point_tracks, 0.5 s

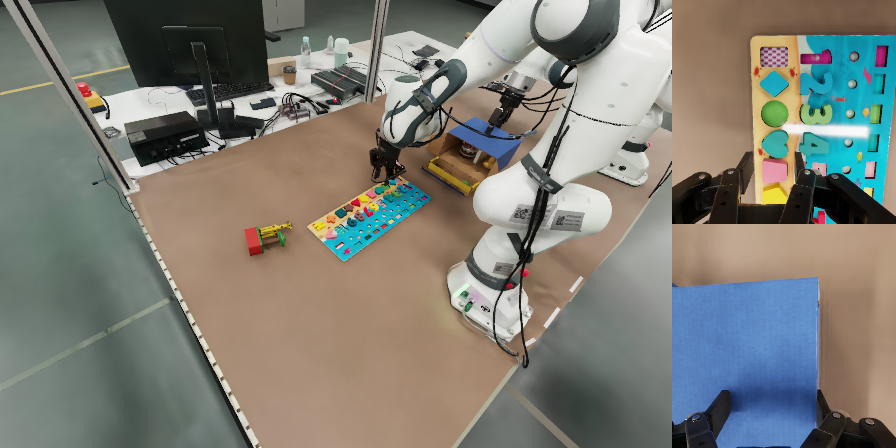R 640 -377 1251, -24 75 62, 71 -30 64, 80. L 163 -159 1077, -8 67 74, 67 59 -46, 44. Camera 752, 8 -66 -75
0: (508.7, 103.3, 1.177)
1: (486.7, 133.6, 1.219)
2: (496.0, 131.1, 1.283)
10: (388.9, 150.4, 0.988)
11: (388.6, 183.7, 1.063)
12: (375.4, 174.4, 1.092)

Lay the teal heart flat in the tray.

0: (508.1, 104.5, 1.181)
1: (486.3, 134.7, 1.223)
2: (495.7, 132.1, 1.287)
10: (387.1, 156.5, 1.009)
11: (387.1, 188.7, 1.084)
12: (374.2, 179.6, 1.113)
